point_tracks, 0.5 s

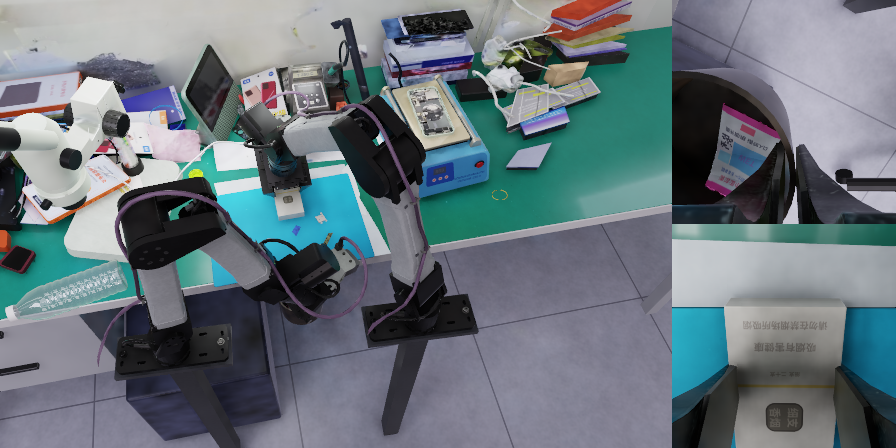R -109 -77 1277, -9 13 99, 98 -19 11, 50. L -41 170 1197, 42 20 89, 61 66 -44, 6. Camera 1037, 0 -56 -83
0: (286.0, 177.4, 1.158)
1: (269.8, 191.6, 1.273)
2: (301.6, 185.8, 1.281)
10: (286.8, 302.4, 1.090)
11: (319.5, 311.8, 1.191)
12: (311.9, 302.5, 1.203)

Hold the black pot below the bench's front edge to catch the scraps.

0: (286.4, 175.4, 1.167)
1: (271.8, 186.4, 1.282)
2: (298.7, 182.1, 1.289)
10: (290.2, 301.0, 1.089)
11: (321.9, 308.1, 1.192)
12: (315.9, 301.0, 1.201)
